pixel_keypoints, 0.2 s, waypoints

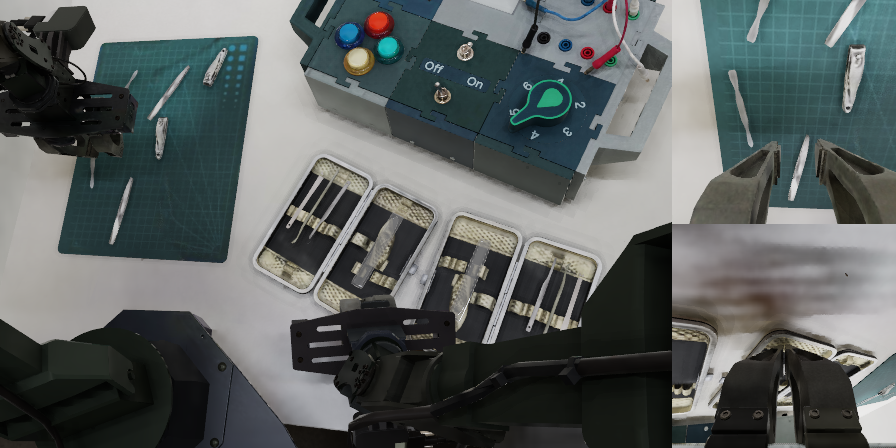R 28 89 707, -7 -16 98, -100 6 -6, 0. L -271 -87 778, 17 32 93, 98 1 -18, 22. Camera 712, -18 -29 -94

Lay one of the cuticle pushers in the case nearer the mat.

R547686508542627507523629508 L198309511274383510244386509
